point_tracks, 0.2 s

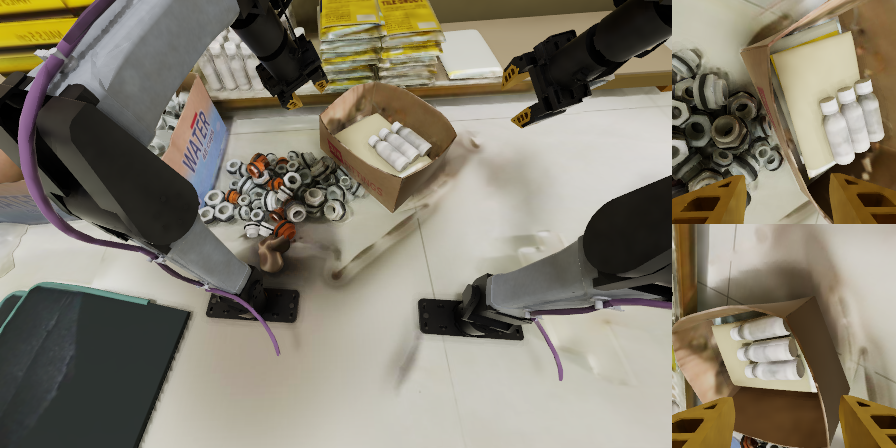R 315 -217 427, -11 2 99, 31 95 2, 50. L -55 -256 475, 31 5 95, 86 -44 -25, 39. Camera 482, -5 -45 -89
0: (594.9, 51.4, 0.308)
1: (509.0, 81.7, 0.427)
2: (520.9, 119.7, 0.428)
10: (274.6, 48.2, 0.361)
11: (320.8, 84.5, 0.468)
12: (295.7, 101.9, 0.483)

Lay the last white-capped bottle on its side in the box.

0: (594.7, 51.3, 0.308)
1: (508.9, 81.7, 0.427)
2: (520.9, 119.7, 0.428)
10: (258.4, 47.7, 0.344)
11: (308.2, 82.2, 0.452)
12: (281.9, 98.5, 0.467)
